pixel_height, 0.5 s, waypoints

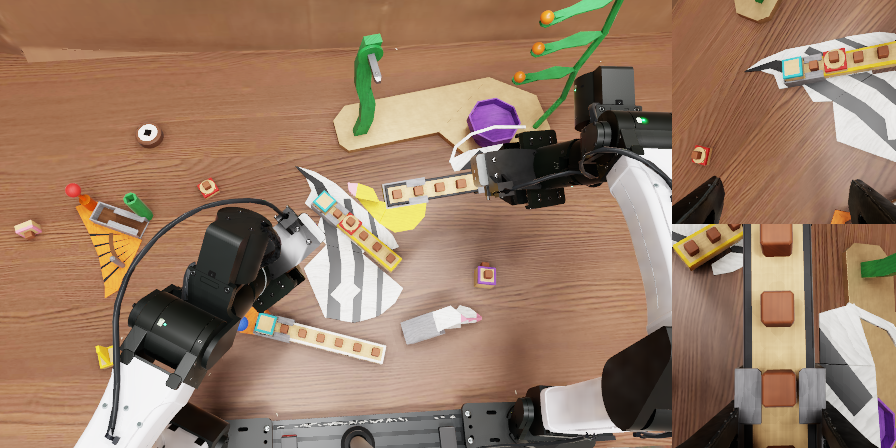R 234 677 320, -46 85 25, -15 -35 92, 38. L -87 659 209, 22 77 60, 65 35 -68, 62. Camera 888, 0 94 34, 100 0 0

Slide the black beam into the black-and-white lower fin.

R554180189482510500462 L229259217492462493499
